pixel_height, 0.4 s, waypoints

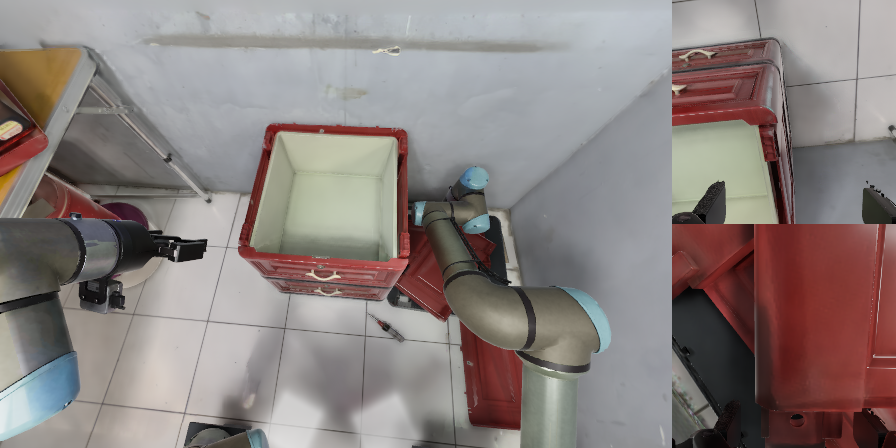R 381 1059 496, -4 100 4, -65 0 -76, 74. L -308 490 192, 9 91 41, -98 0 22, 88. Camera 1135, -4 91 41, 100 4 0

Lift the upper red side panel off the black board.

R440219066500500500461 L183240645
